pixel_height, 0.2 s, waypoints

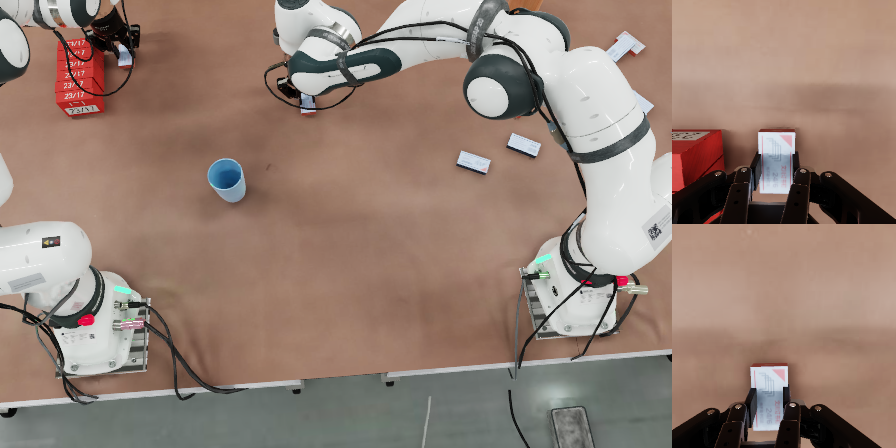R -86 1163 760, 1 100 0, 99 -1 12, 30. L -571 1160 902, 0 100 0, 99 0 13, 35. Camera 1184, -1 94 34, 100 1 0

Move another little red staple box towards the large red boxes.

R307100020500500500470 L126055021500500500465
